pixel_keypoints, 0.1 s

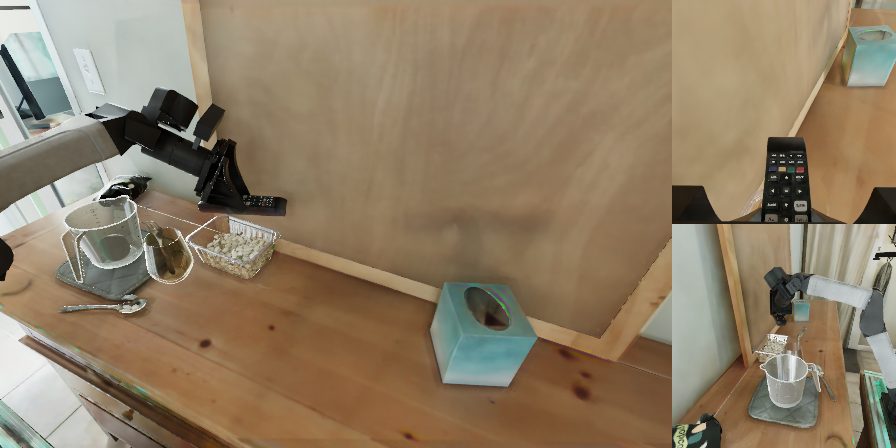R -192 -47 669, 86 39 34, 3 62 -78, 38. Camera 531, 4 -82 -56

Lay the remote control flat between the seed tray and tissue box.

R359430477422455467418476480
